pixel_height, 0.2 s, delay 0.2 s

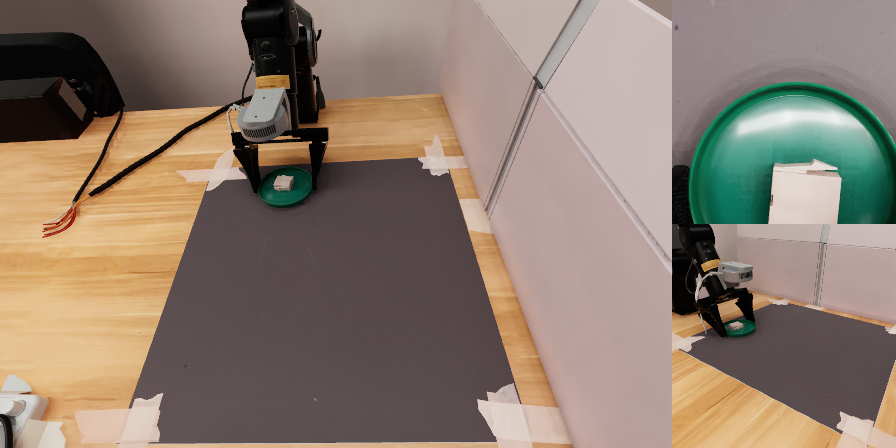R -109 357 376, -2 84 -54, -100 0 3, 86. Camera 370, -6 78 63, 100 8 0

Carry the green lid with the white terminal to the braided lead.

R285183013501500500513
